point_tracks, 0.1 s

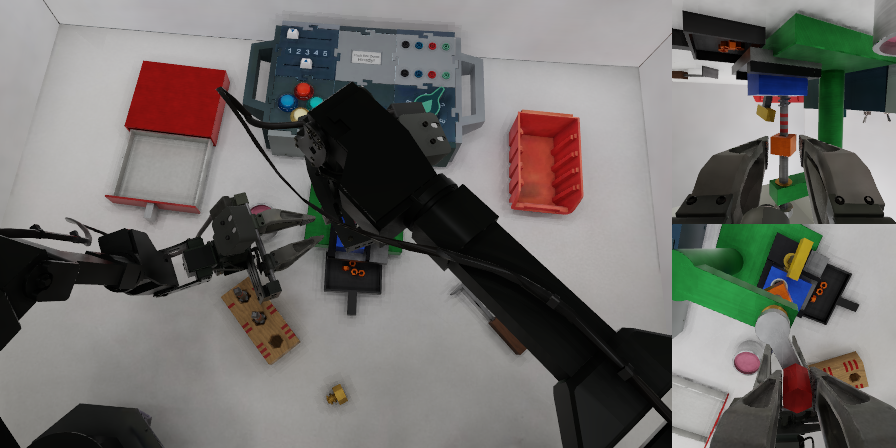R 0 -26 576, -1 28 96, 33 91 -26, 18. L -36 9 695, 89 -26 37, -37 -89 27, 26. Camera 774, 1 -29 -96
0: (337.7, 162.7, 0.461)
1: (330.9, 188.7, 0.581)
2: (341.2, 216.7, 0.572)
10: (230.9, 253.3, 0.650)
11: (305.6, 216.0, 0.701)
12: (317.0, 244.3, 0.689)

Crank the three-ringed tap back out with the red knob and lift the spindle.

0: (336.0, 140.1, 0.473)
1: (331.9, 177.5, 0.591)
2: (337.4, 191.8, 0.586)
10: (230.9, 253.3, 0.650)
11: (305.4, 215.7, 0.701)
12: (317.0, 244.5, 0.689)
